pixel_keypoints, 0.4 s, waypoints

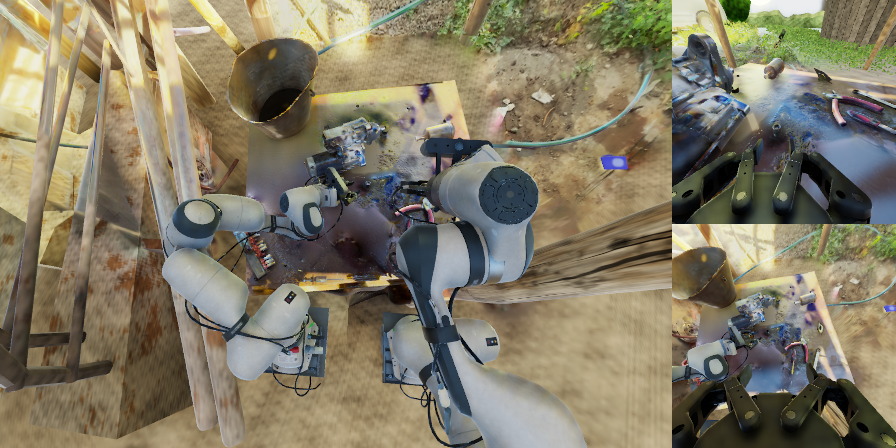R 225 -87 677, 6 -15 99, 100 7 -5, 89. L 78 -153 1179, 74 -23 63, 51 81 -29, 47. Camera 1136, -3 -33 -94

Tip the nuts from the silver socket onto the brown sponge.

R608450500569445500614449500 L500451514526453508516432511
